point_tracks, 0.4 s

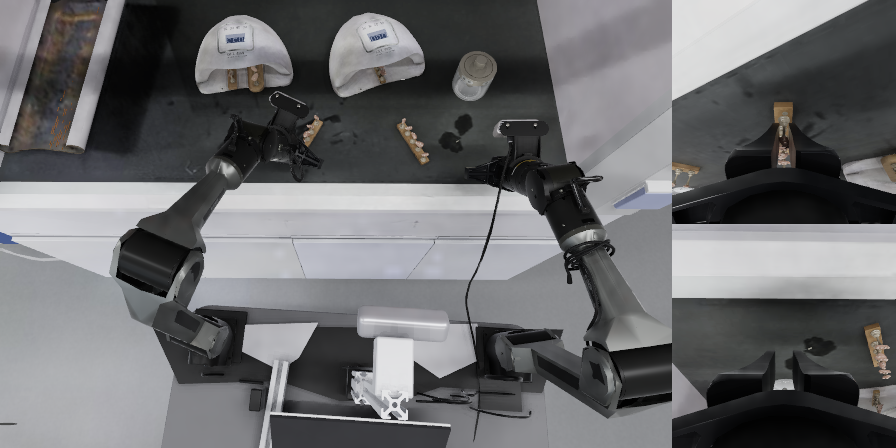R 310 -107 828, -1 -24 97, -100 1 0, 14. L -85 -158 911, 22 -11 97, -88 -45 15, 9. Camera 852, 0 -31 -95
0: (524.5, 176.4, 0.712)
1: (506.5, 168.2, 0.828)
2: (488.7, 168.3, 0.828)
10: (275.2, 145.3, 0.794)
11: (289.8, 146.2, 0.913)
12: (301.6, 151.9, 0.908)

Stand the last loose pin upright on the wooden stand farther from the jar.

0: (524.4, 176.4, 0.712)
1: (506.5, 168.2, 0.828)
2: (488.7, 168.3, 0.828)
10: (275.0, 146.1, 0.796)
11: (291.0, 147.0, 0.913)
12: (300.5, 151.6, 0.910)
